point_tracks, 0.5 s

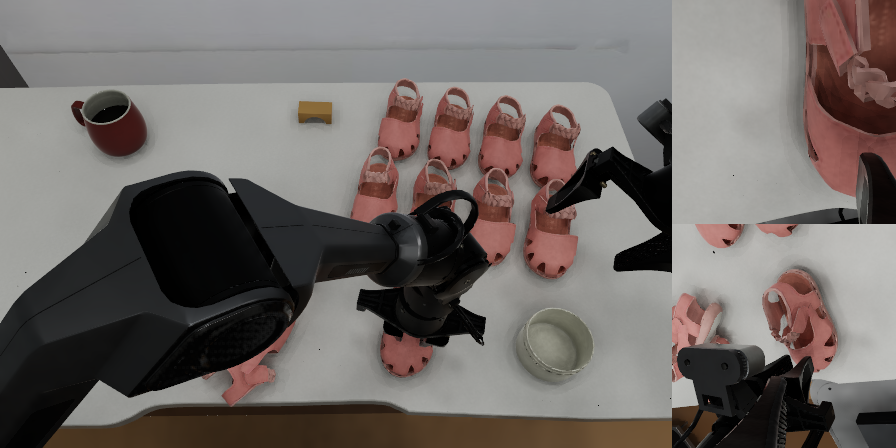R 273 7 563, -47 38 80, 78 61 17, 96. L 97 138 667, 1 51 86, 97 21 -13, 24. Camera 712, 0 -52 -86
0: (708.4, 181.2, 0.467)
1: (553.8, 197.5, 0.553)
2: (629.5, 263.4, 0.573)
10: (425.9, 295.7, 0.564)
11: (430.1, 337.0, 0.664)
12: (396.1, 328.9, 0.670)

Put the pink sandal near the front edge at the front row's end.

0: (707.9, 181.2, 0.467)
1: (553.2, 197.4, 0.554)
2: (629.6, 263.5, 0.573)
10: (422.7, 293.3, 0.546)
11: (448.2, 318.2, 0.655)
12: (377.9, 302.9, 0.665)
